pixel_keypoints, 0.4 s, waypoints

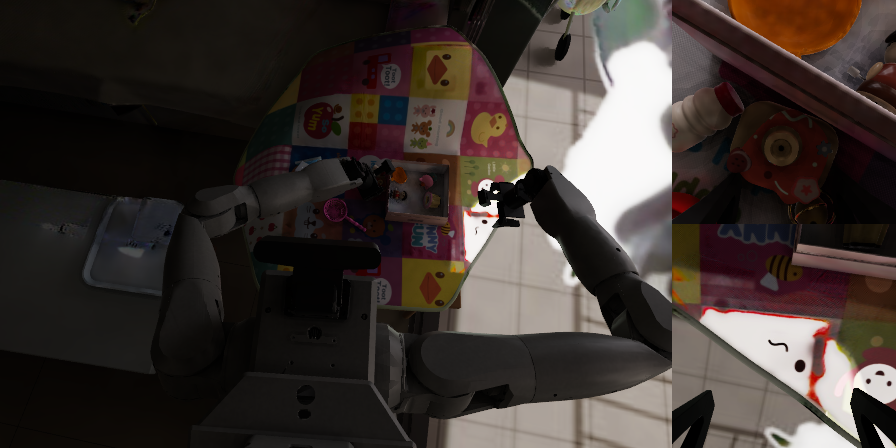R 477 -37 1264, -25 34 90, -2 -94 35, 89. L 129 -127 1441, 39 14 91, 41 86 -31, 58. Camera 1322, 0 -35 -94

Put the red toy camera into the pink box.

R682458500659509499653456501 L526432497539447504537440491
